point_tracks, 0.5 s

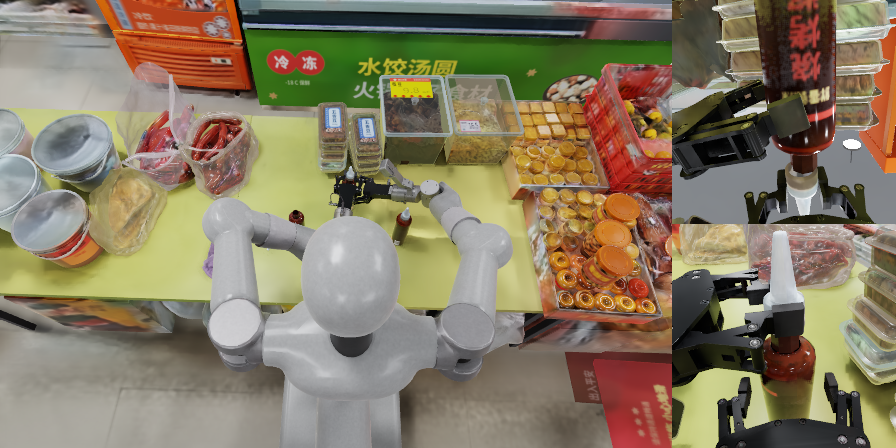R 61 -118 1370, -94 -10 33, 25 -85 46, 69. L 46 -154 1299, 16 -87 47, -99 -15 7, 27. Camera 1258, 1 -48 -88
0: (388.5, 191.9, 1.331)
1: (350.8, 200.2, 1.349)
2: (356.8, 179.0, 1.390)
10: (344.4, 207.9, 1.243)
11: (343.0, 175.3, 1.301)
12: (357.3, 177.3, 1.297)

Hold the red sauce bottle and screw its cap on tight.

0: (386.1, 191.7, 1.334)
1: (348.4, 200.2, 1.351)
2: (354.5, 178.7, 1.394)
10: (343.3, 209.3, 1.252)
11: (344.2, 177.4, 1.310)
12: (353.1, 178.6, 1.307)
